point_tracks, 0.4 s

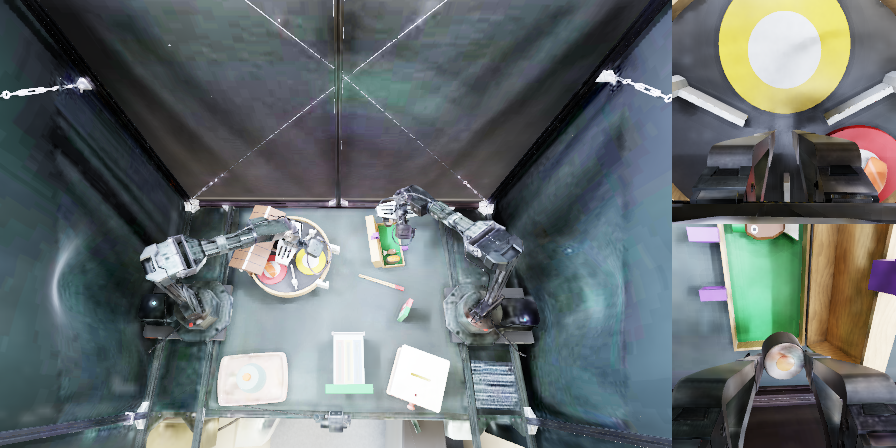R 196 -11 1278, -16 40 90, -98 1 -18, 29. L -154 100 1201, 1 42 91, -29 87 -40, 13. Camera 1245, 0 -42 -91
0: (399.8, 206.4, 1.170)
1: (395.5, 221.0, 1.282)
2: (382.8, 221.2, 1.273)
10: (286.7, 239.8, 1.092)
11: (290.0, 257.1, 1.194)
12: (293.2, 248.6, 1.207)

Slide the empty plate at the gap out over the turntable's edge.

0: (399.5, 208.9, 1.190)
1: (394.8, 223.4, 1.301)
2: (384.0, 223.6, 1.294)
10: (286.7, 240.1, 1.092)
11: (290.0, 257.3, 1.195)
12: (293.1, 249.1, 1.207)
